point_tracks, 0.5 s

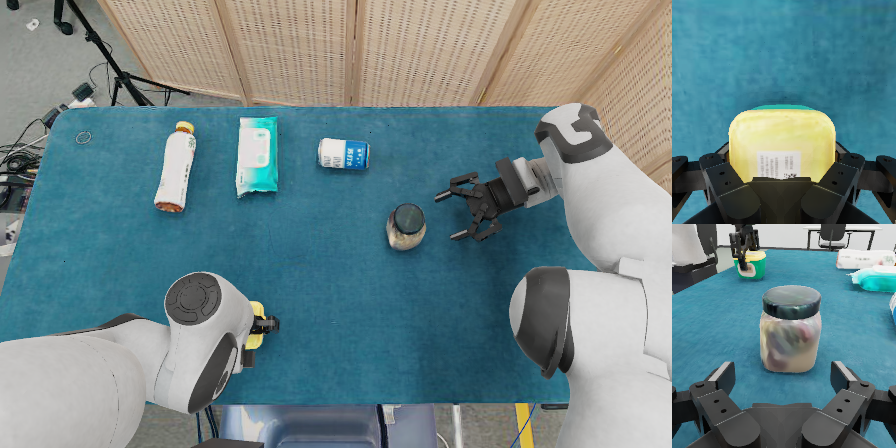R 238 -13 882, -89 38 27, -28 -89 35, 85. L -180 212 815, 0 36 93, -100 1 -1, 66. Camera 876, 0 -36 -93
0: (500.1, 195.9, 0.850)
1: (454.4, 239.8, 0.864)
2: (436.5, 196.9, 0.901)
10: (232.6, 320.9, 0.703)
11: (225.1, 329.4, 0.815)
12: (268.0, 329.0, 0.816)

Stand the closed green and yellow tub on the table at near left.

0: (496.5, 192.9, 0.855)
1: (451.7, 237.0, 0.867)
2: (433.3, 194.5, 0.904)
10: (226.8, 323.6, 0.703)
11: (229.9, 332.0, 0.815)
12: (253.0, 331.8, 0.815)
